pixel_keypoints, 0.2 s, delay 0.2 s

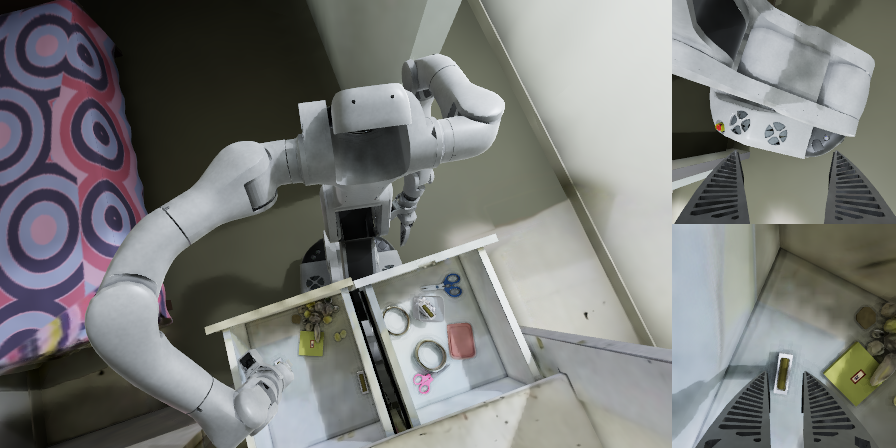R -163 436 943, 1 25 97, 74 -65 16, 44. L 249 36 1351, -9 59 80, -43 -75 50, 119. Base. Camera 1055, 0 -23 -97

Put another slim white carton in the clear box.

R439729514437730512456703513 L565487500550495500567532500 B500500500
